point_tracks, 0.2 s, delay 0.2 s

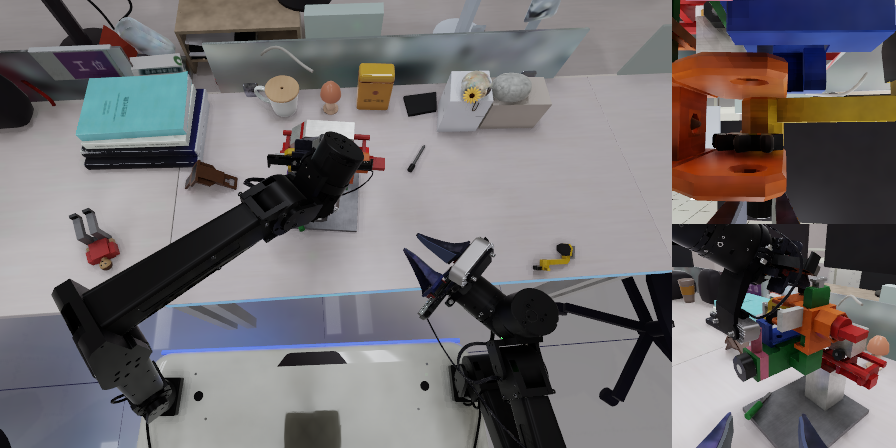R 133 37 581, -74 -63 25, 68 -66 32, 34. L -24 -149 628, 3 -62 78, -100 -8 -2, 14. Camera 793, 1 -39 -92
0: (476.0, 295.1, 0.551)
1: (406.0, 257.3, 0.572)
2: (425.5, 235.2, 0.589)
10: (317.9, 175.4, 0.534)
11: (313.4, 140.7, 0.628)
12: (332.0, 142.2, 0.629)

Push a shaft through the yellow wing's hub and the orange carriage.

0: (476.2, 295.1, 0.550)
1: (406.0, 257.4, 0.572)
2: (425.8, 235.0, 0.589)
10: (318.1, 175.5, 0.535)
11: (310.7, 141.0, 0.629)
12: (335.0, 143.2, 0.630)
